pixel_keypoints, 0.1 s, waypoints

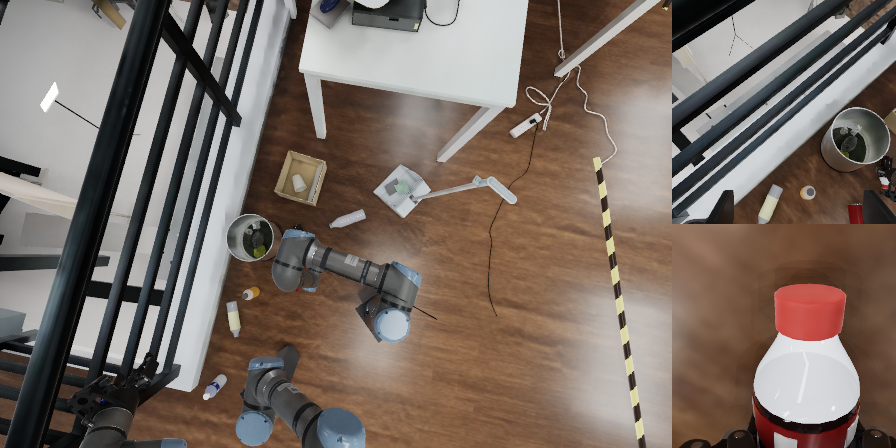R -206 68 1823, -13 -22 97, -93 36 -4, 53. L -531 372 828, -28 -31 91, 81 -58 5, 88. Camera 1837, 0 -10 -99

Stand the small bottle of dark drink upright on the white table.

R464525481467515482462519483
